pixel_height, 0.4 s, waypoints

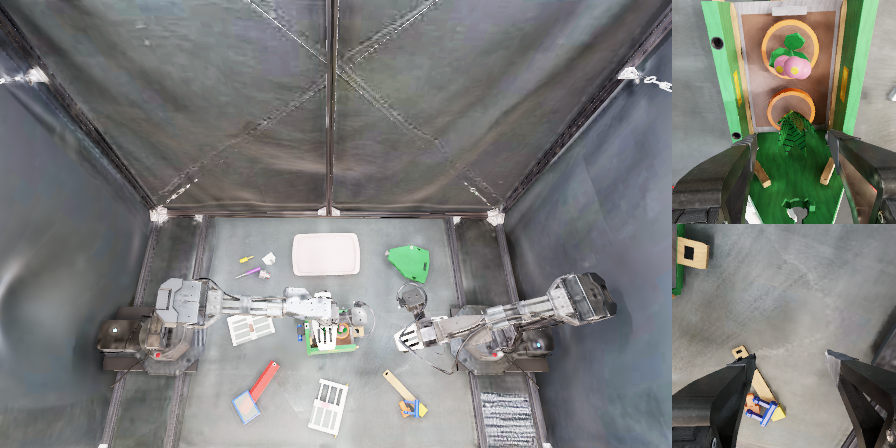R 239 1103 193, -9 99 12, 95 5 32, 54. L -13 1146 224, -2 100 -1, 10 -1 -99, 55. Camera 1243, 2 90 44, 100 -3 0

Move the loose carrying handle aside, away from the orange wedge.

R412366108513448516501 L312319202499502491501
